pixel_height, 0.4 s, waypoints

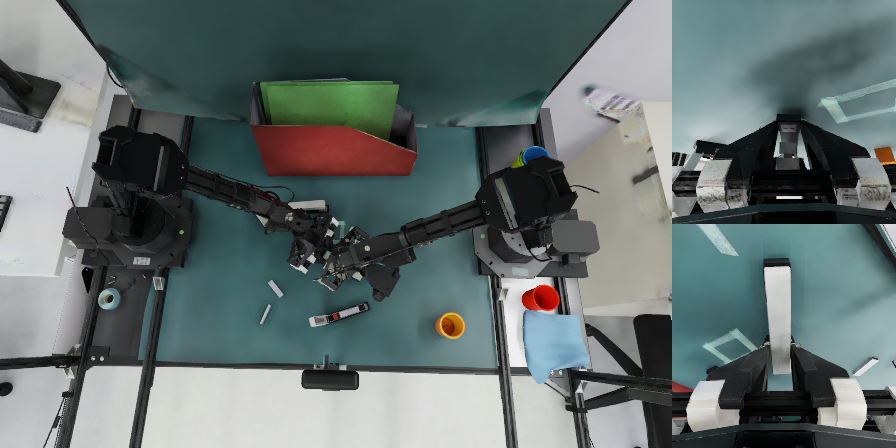R 11 928 198, -22 97 14, -53 0 -85, 20. L -9 961 213, 44 85 -28, 54 0 84, 22. Camera 975, 1 95 30, 100 -1 0

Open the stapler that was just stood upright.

R345262080506500509480 L328257014500500500478
